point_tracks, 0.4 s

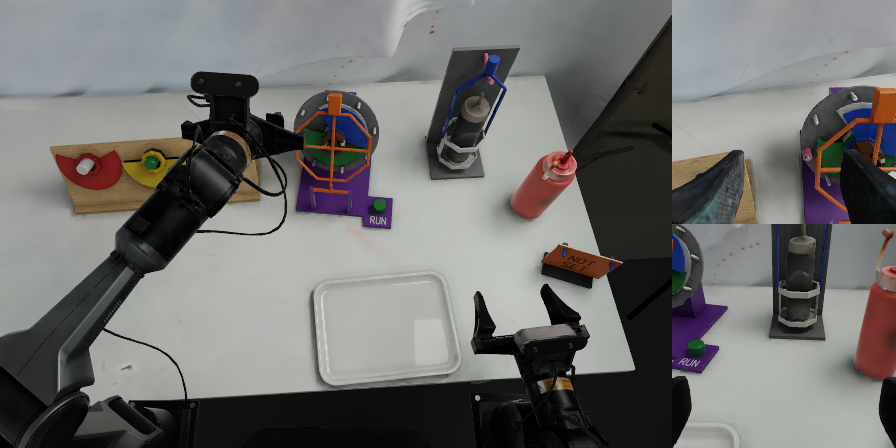R 274 113 704, -10 -77 62, 99 -10 3, 100. L -116 -154 669, 11 -50 86, 99 11 -7, 51. Camera 871, -1 -42 -91
0: (543.0, 373.3, 0.629)
1: (475.1, 301.5, 0.703)
2: (551.1, 293.2, 0.706)
10: (232.0, 147.9, 0.566)
11: (281.0, 121.2, 0.667)
12: (233.9, 116.8, 0.671)

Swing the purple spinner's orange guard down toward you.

10: (276.7, 137.9, 0.593)
11: (316.1, 115.1, 0.695)
12: (271.2, 111.1, 0.700)
